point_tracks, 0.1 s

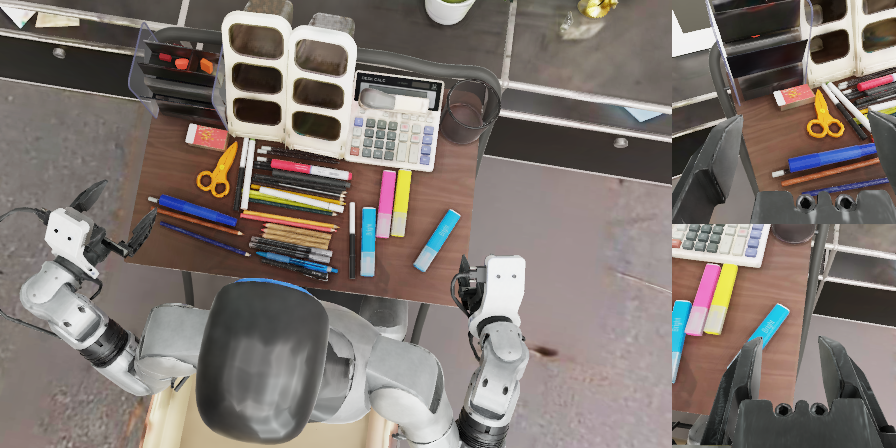R 215 55 877, -1 -70 71, 100 -1 1, 39. L -309 -35 859, 47 -78 42, 87 48 -10, 84. Camera 1014, 1 -17 -99
0: (495.2, 326.6, 0.791)
1: (459.4, 261.0, 0.877)
2: (498.3, 260.6, 0.877)
10: (73.2, 265.6, 0.809)
11: (156.5, 216.8, 0.854)
12: (97.6, 183.5, 0.864)

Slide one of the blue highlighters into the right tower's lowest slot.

0: (479.9, 322.3, 0.802)
1: (449.5, 256.4, 0.887)
2: (487.2, 258.4, 0.888)
